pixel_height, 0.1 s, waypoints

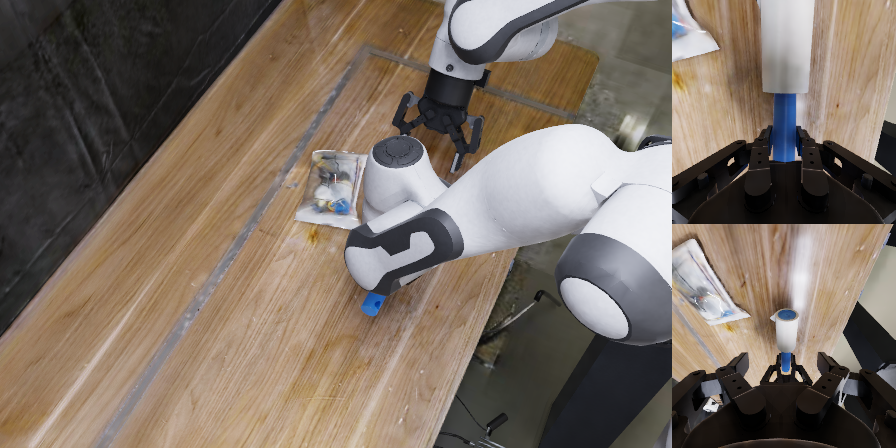R 155 965 816, -22 87 -44, 90 0 -44, 85. L 83 1088 657, 0 100 0, 90 0 -44, 27. Camera 1158, 0 82 58, 100 0 0

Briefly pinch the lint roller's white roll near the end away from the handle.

R431153206500499499499 L383283052500498500473
